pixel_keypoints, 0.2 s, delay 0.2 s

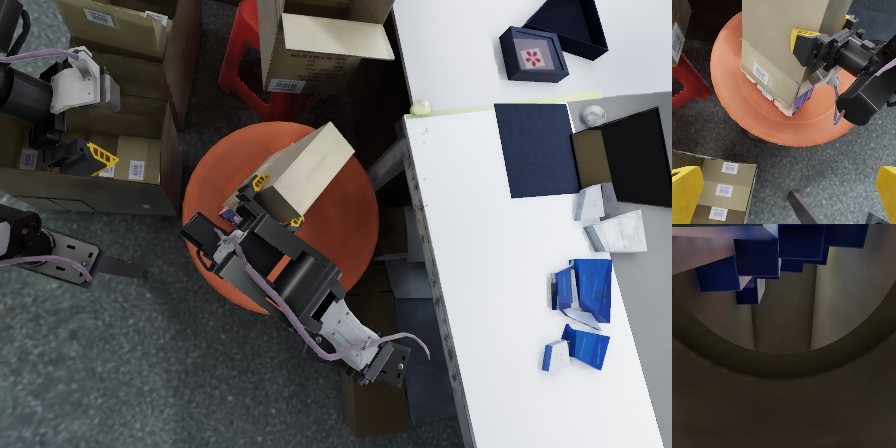R -117 -61 840, 51 -72 46, -66 -68 -33, 85. L -339 -141 588, 46 16 87, 18 95 -26, 93. Camera 810, 22 -17 -96

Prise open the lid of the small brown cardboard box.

R416514421469475431434422432 L158300480258412470270298458
